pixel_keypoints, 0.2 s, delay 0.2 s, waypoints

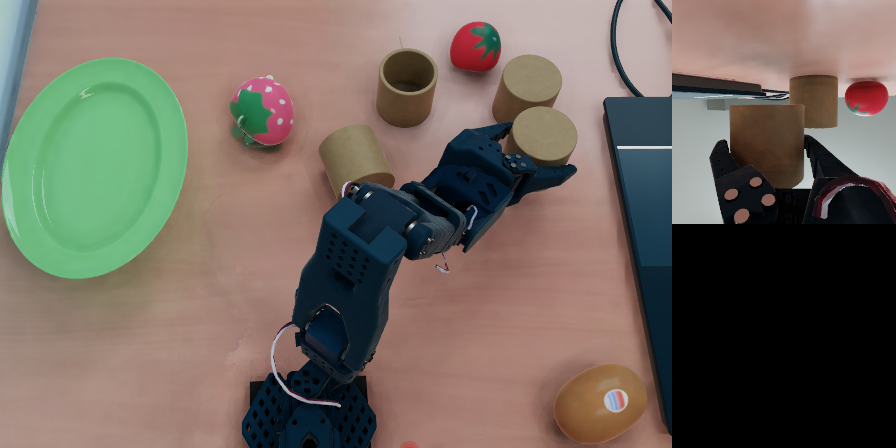R 175 -77 696, 59 -49 64, -78 -57 28, 59. Camera 650, 0 -45 -89

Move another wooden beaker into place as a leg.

R628467493716397497662347489
